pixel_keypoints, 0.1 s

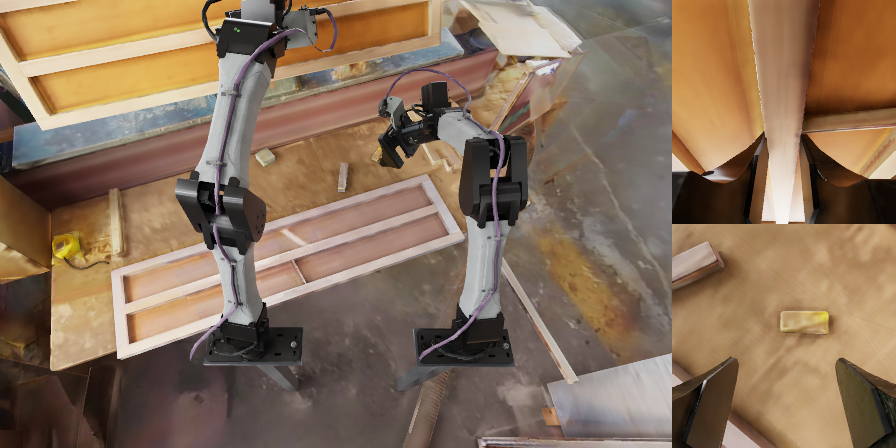R 148 -200 1023, -64 2 77, 50 -75 43, 79. L -194 -376 717, -30 -53 80, 13 80 58, 24. Camera 856, 0 -48 -88

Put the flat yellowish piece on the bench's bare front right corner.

R583378515540407512553373509 L407224499402220490400203509
